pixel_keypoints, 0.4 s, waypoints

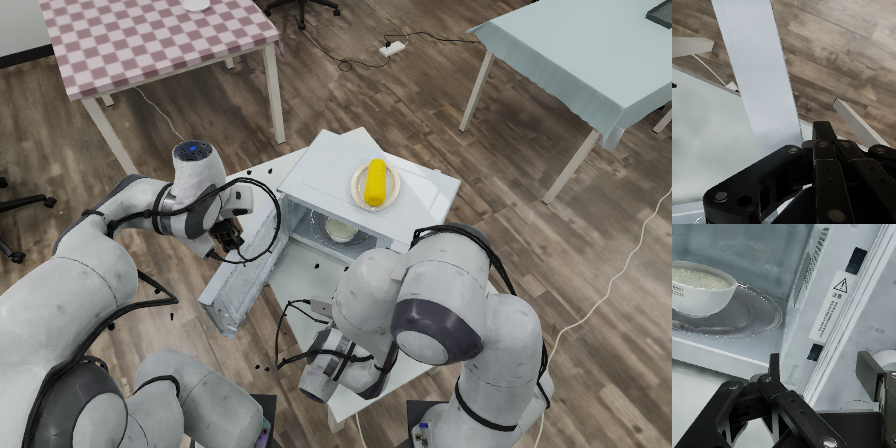R 90 160 1112, 41 -65 63, 89 13 -44, 62. L -272 59 1012, -3 57 82, -80 -51 32, 0. Camera 1129, 2 -56 -83

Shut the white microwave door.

R528663491534604485557610477 L409511486414547489420553488
